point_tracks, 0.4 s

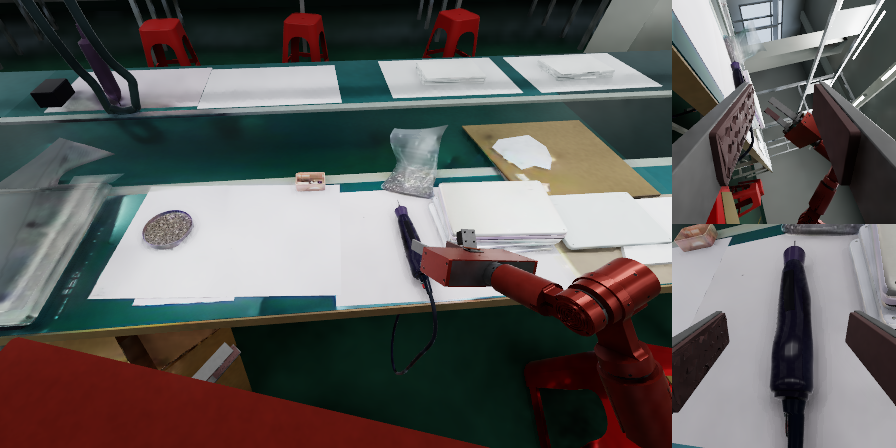R 198 45 649, -25 -18 95, 96 5 26, 72. L -181 217 534, 64 -71 31, -2 -42 -91, 34. Base. Head 11 49. Camera 613, 0 -66 -75
0: (472.5, 264.1, 0.535)
1: (413.3, 245.7, 0.637)
2: (453.2, 246.9, 0.662)
10: (170.5, 418.0, 0.498)
11: (222.1, 353.1, 0.510)
12: (232.7, 354.6, 0.559)
base: (0.000, 0.000, 0.000)
head: (0.190, 0.850)

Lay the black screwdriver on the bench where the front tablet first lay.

0: (446.7, 258.4, 0.561)
1: (401.4, 248.9, 0.676)
2: (443.7, 246.0, 0.684)
10: (170.4, 418.0, 0.498)
11: (222.0, 353.0, 0.510)
12: (232.7, 354.5, 0.559)
base: (0.000, 0.000, 0.002)
head: (0.189, 0.849)
